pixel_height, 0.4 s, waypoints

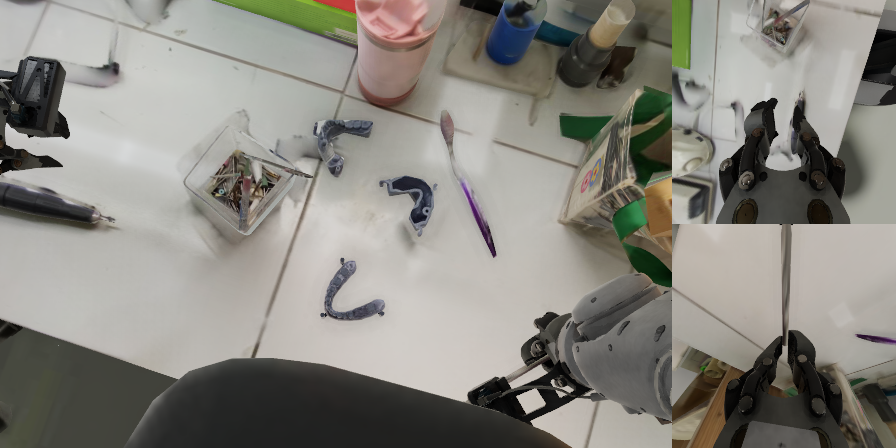R 238 953 34, -7 100 -3, -50 -1 87, 7. L -302 855 249, 57 82 -7, -12 0 -99, 20. Camera 1004, 0 98 19, 100 0 0

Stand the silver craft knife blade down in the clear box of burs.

R441266116517483503493 L051149150500500500501
